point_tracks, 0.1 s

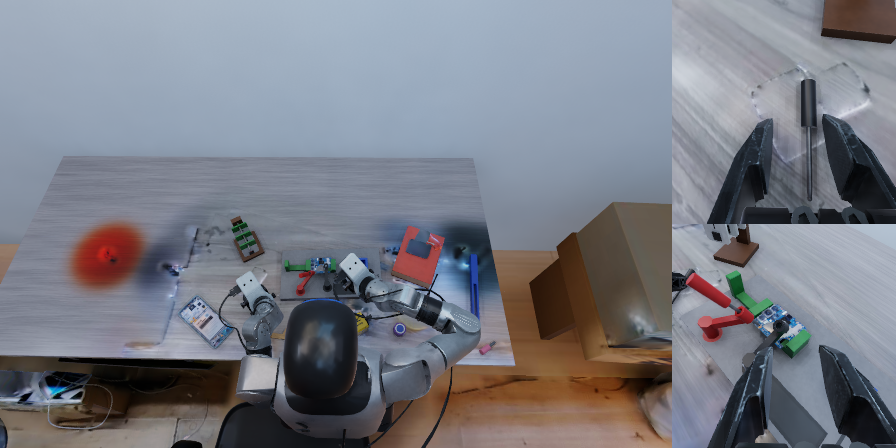R 15 123 1013, -58 -28 77, 69 -67 28, 32. L -244 194 1085, -45 -19 87, 80 -53 29, 34. Camera 1049, -2 -50 -87
0: (370.3, 287.6, 0.921)
1: (334.8, 276.3, 1.006)
2: (348.0, 262.9, 1.020)
10: (263.4, 306.9, 0.980)
11: (260.0, 285.6, 1.093)
12: (243.8, 296.4, 1.077)

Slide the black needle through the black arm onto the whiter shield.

0: (370.2, 287.5, 0.921)
1: (334.7, 276.3, 1.006)
2: (347.9, 262.8, 1.020)
10: (265.4, 306.0, 0.984)
11: (262.6, 284.3, 1.097)
12: (246.4, 294.7, 1.082)
